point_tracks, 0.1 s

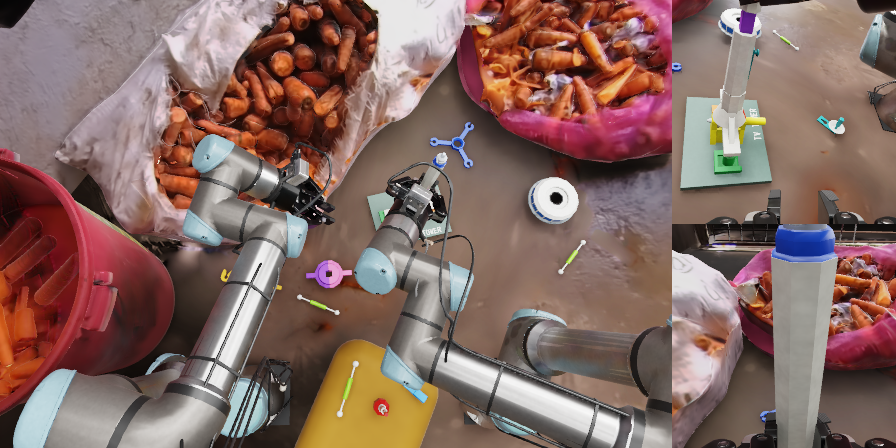R 199 -90 1028, 43 -57 70, 85 51 -11, 26. L -17 -22 1059, 70 36 62, 1 86 -50, 28. Camera 1265, 0 -24 -97
0: (409.5, 213.4, 0.945)
1: (418.1, 177.4, 1.031)
2: (436.7, 188.0, 1.026)
10: (287.4, 193.1, 0.984)
11: (328.2, 223.6, 1.047)
12: (328.2, 205.2, 1.071)

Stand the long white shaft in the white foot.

0: (409.2, 213.6, 0.947)
1: (422.1, 180.2, 1.032)
2: (432.1, 185.8, 1.029)
10: (287.3, 193.1, 0.984)
11: (328.2, 223.5, 1.047)
12: (328.1, 205.3, 1.071)
